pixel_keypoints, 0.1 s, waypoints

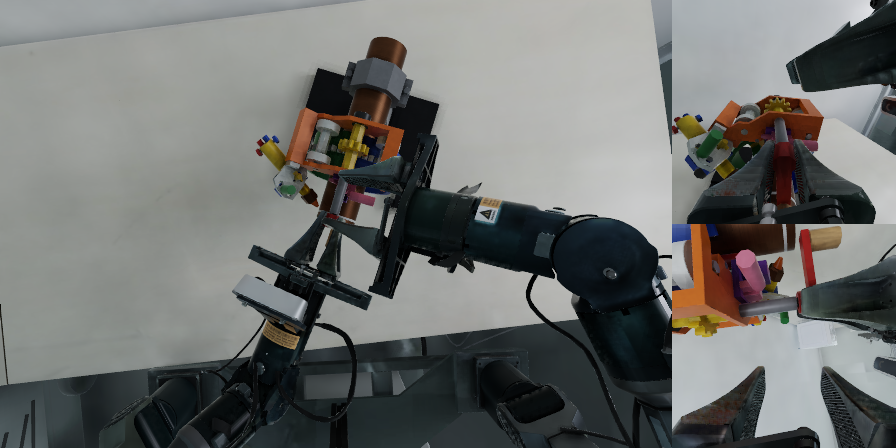R 9 -24 370, -85 -21 49, -32 93 -16, 50. L -8 1 435, 37 -93 8, 91 35 -22, 19. Camera 696, -1 -2 -100

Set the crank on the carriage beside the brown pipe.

R620500501519420502497514499 L459615500508489507483476504
